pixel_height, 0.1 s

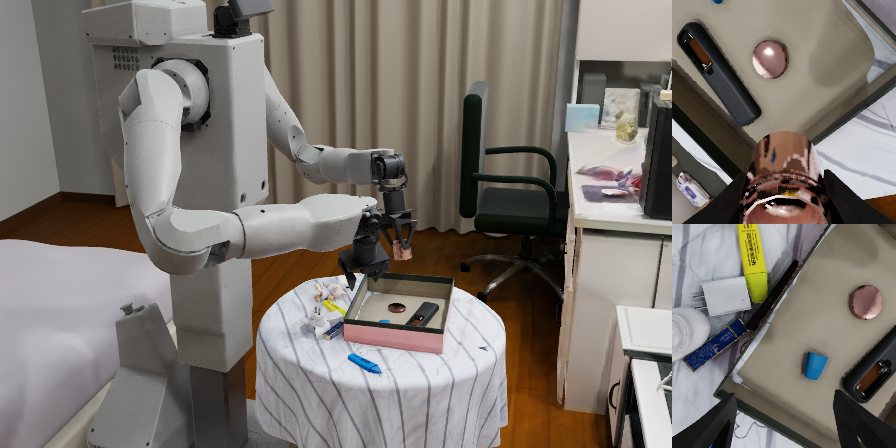R 64 747 1644, 0 92 39, 92 -15 36, 60. L 170 736 1851, 14 94 -32, -44 34 83, 46. Camera 888, 0 34 94, 100 0 0

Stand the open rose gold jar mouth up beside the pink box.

R345280137489495499501 L404240154517493508454
